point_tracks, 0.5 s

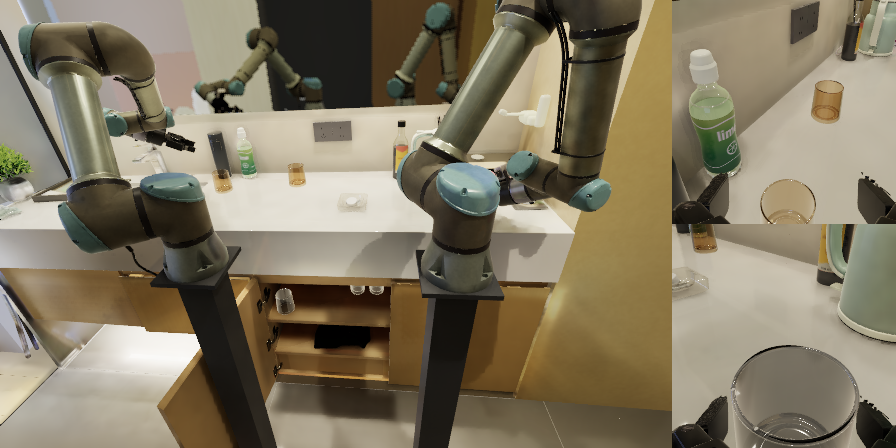R 451 -76 1120, -50 12 86, 79 -35 51, 87. L -580 -314 1346, 83 22 52, 39 44 -81, 88. Camera 574, -6 -86 -50
0: (500.8, 194.7, 1.017)
1: (458.8, 206.8, 1.093)
2: (477.1, 196.7, 1.147)
10: (162.6, 137.1, 1.284)
11: (195.3, 151.0, 1.303)
12: (194.2, 144.5, 1.390)

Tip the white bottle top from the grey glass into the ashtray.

0: (504.7, 188.3, 1.000)
1: (461.7, 200.9, 1.075)
2: (480.2, 191.0, 1.130)
